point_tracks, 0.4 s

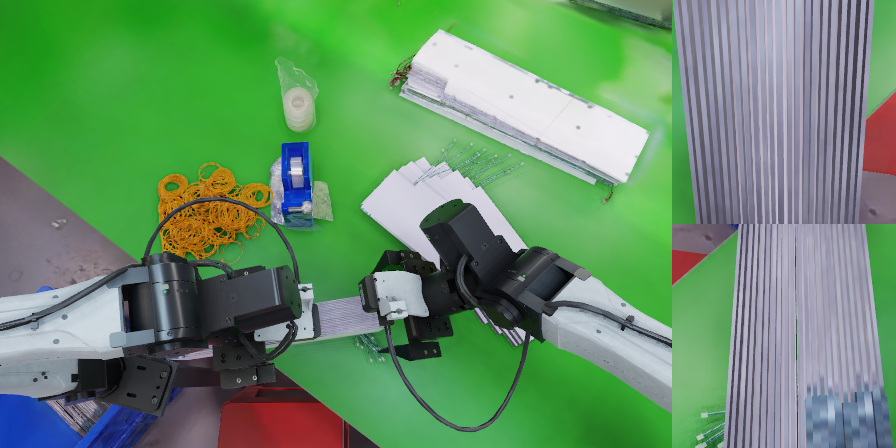R 64 128 626, -67 37 64, -17 -92 36, 98. L -104 148 617, 20 31 93, 15 93 -34, 98. Camera 734, 0 -34 -94
0: (451.8, 290.7, 0.550)
1: (389.7, 356.6, 0.605)
2: (372.4, 274.1, 0.647)
10: (224.4, 320.6, 0.505)
11: (265.6, 373.5, 0.597)
12: (258.2, 288.2, 0.637)

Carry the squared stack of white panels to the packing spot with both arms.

0: (437.2, 293.7, 0.571)
1: (370.8, 348.4, 0.624)
2: (359.1, 280.5, 0.657)
10: (230.2, 321.3, 0.519)
11: (271.4, 364.7, 0.614)
12: (264.3, 295.4, 0.647)
